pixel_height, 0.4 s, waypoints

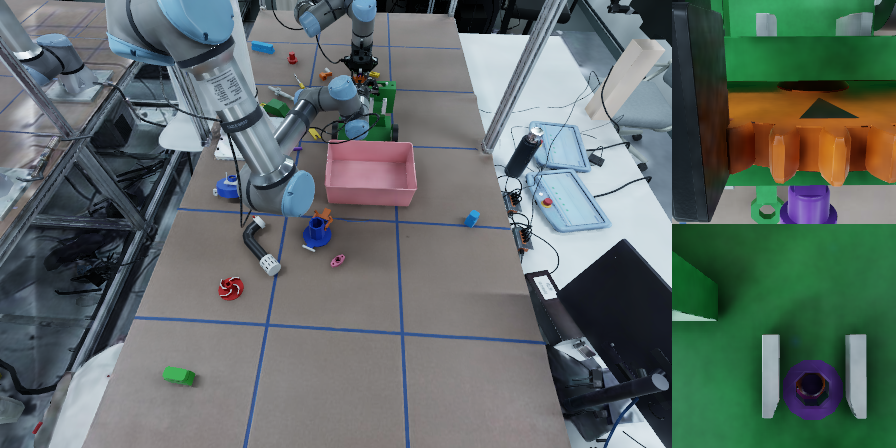R 89 742 1192, 7 1 100, -100 -1 7, 53. L 96 798 1285, 2 96 27, -100 0 7, 14. Camera 1012, 0 82 57, 100 0 0

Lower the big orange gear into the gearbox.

R360076270500500500459 L360076215500500500486
